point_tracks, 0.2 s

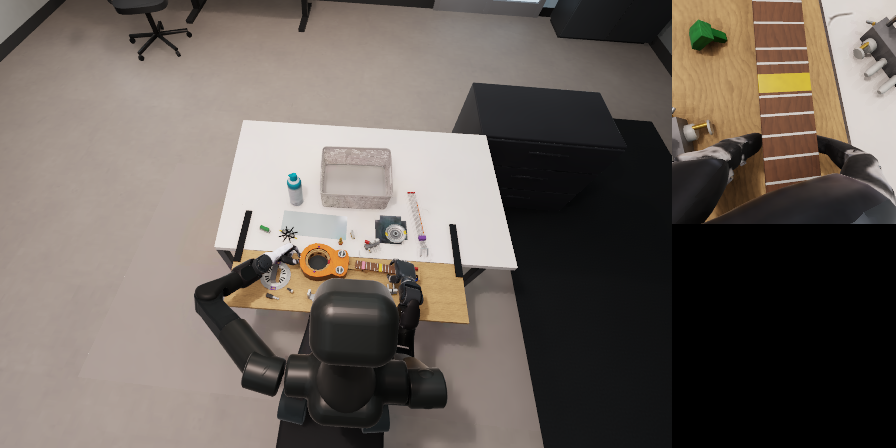R 219 193 1341, -48 22 85, 24 -90 36, 32, tips -17 92 168, -16 147 178, -33 104 137, -39 104 115, -53 104 115. L -154 144 1370, 89 38 24, 15 -75 64, 7, tips 42 114 145, 40 153 143, 50 116 106, 63 116 91, 86 113 82. Camera 1286, 2 -52 -86
0: (408.4, 267.9, 1.239)
1: (387.8, 276.9, 1.331)
2: (390.0, 264.9, 1.350)
3: (-0.017, 0.092, 0.168)
4: (-0.016, 0.147, 0.178)
5: (-0.033, 0.104, 0.137)
6: (-0.039, 0.104, 0.115)
7: (-0.053, 0.104, 0.115)
10: (272.9, 247.8, 1.341)
11: (300.3, 255.6, 1.379)
12: (298.8, 260.8, 1.362)
13: (0.042, 0.114, 0.145)
14: (0.040, 0.153, 0.143)
15: (0.050, 0.116, 0.106)
16: (0.063, 0.116, 0.091)
17: (0.086, 0.113, 0.082)

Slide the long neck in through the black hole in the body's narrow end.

0: (408.6, 266.8, 1.240)
1: (388.2, 274.1, 1.334)
2: (389.6, 265.7, 1.348)
3: (-0.017, 0.091, 0.168)
4: (-0.016, 0.148, 0.178)
10: (272.9, 247.8, 1.341)
11: (300.3, 255.8, 1.378)
12: (299.0, 260.7, 1.362)
